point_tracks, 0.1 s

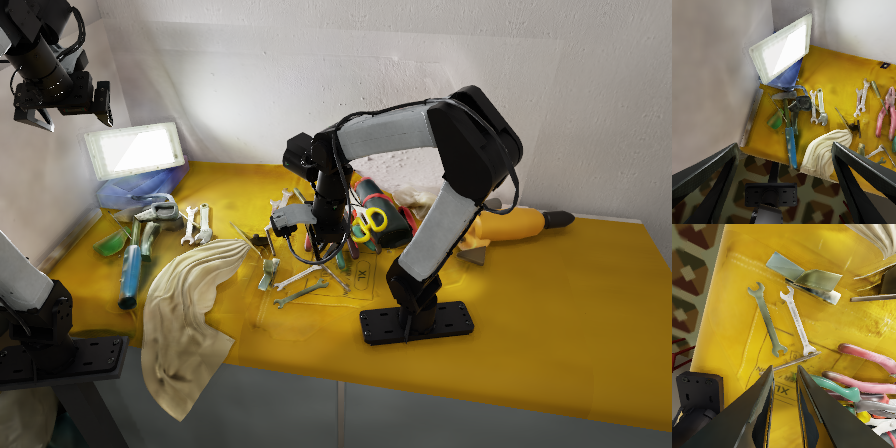R -32 56 927, -17 80 57, -27 -60 75, 26. L -453 -180 849, -5 40 91, 99 -9 10, 98. Camera 696, 0 -78 -62
0: (330.0, 201.7, 0.858)
1: (322.6, 261.2, 0.909)
2: (316.7, 245.7, 0.944)
10: (44.7, 74.9, 0.740)
11: (113.5, 119.2, 0.855)
12: (43.6, 124.0, 0.844)

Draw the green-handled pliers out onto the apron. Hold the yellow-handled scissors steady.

0: (341.1, 192.0, 0.863)
1: (330.8, 250.9, 0.916)
2: (329.6, 235.6, 0.953)
10: (61.2, 83.3, 0.746)
11: (126.0, 126.7, 0.860)
12: (61.2, 131.8, 0.851)
